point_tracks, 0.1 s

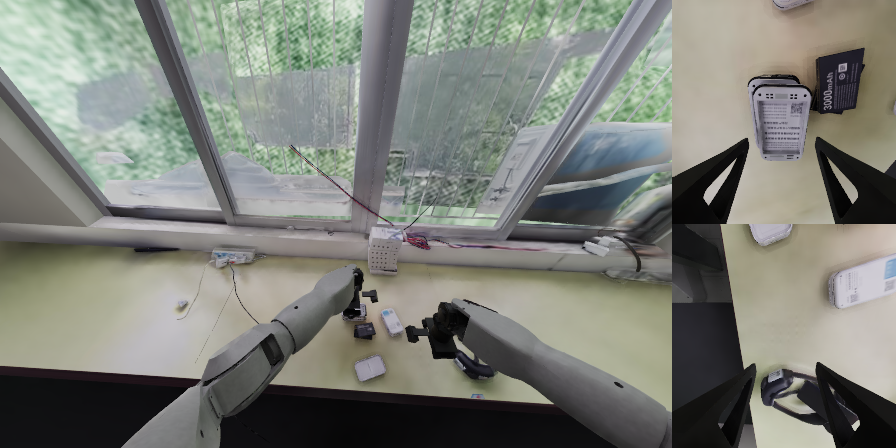R 325 409 718, 0 77 64, 0 -64 77, 71. L 60 349 889, 1 77 63, -1 63 -77, 80. Base. Camera 905, 0 -77 -64
0: (444.0, 329.2, 0.641)
1: (437.3, 360.4, 0.684)
2: (428.1, 331.3, 0.753)
10: (351.3, 291.2, 0.812)
11: (350.9, 319.4, 0.850)
12: (349.9, 297.0, 0.927)
base: (0.000, 0.000, 0.000)

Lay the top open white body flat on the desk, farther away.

0: (444.0, 329.0, 0.641)
1: (437.4, 360.5, 0.683)
2: (428.0, 331.1, 0.754)
10: (351.8, 291.9, 0.815)
11: (351.4, 320.1, 0.852)
12: (350.4, 297.5, 0.929)
